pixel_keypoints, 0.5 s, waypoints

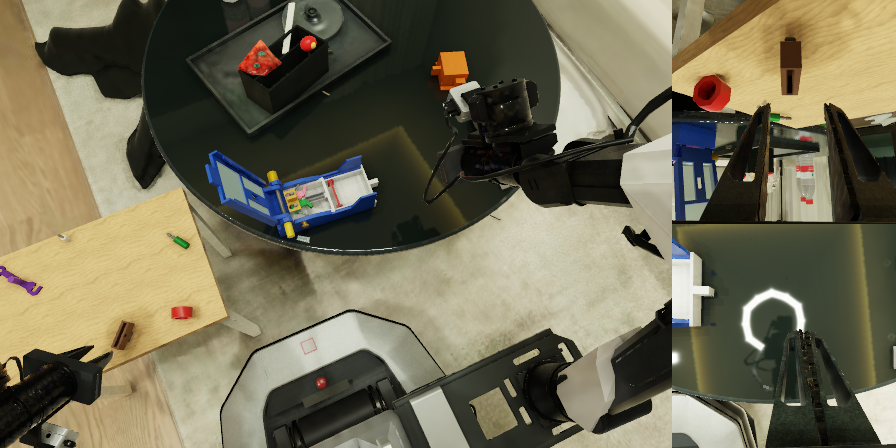R 190 -114 664, -22 -24 95, 93 -35 12, 0. L -374 199 639, 14 -21 97, -97 -24 9, 32. Camera 742, 0 -34 -94

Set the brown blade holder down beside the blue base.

R658406500 L223735567269668555294679555
